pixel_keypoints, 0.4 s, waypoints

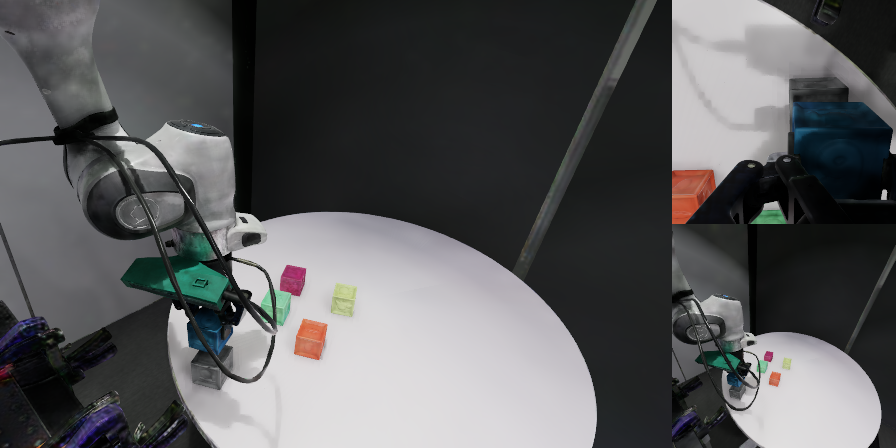R -215 180 590, -12 88 46, -97 -21 14, 51. Camera 573, 13 -88 -46

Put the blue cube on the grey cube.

R375592518386676521370670511
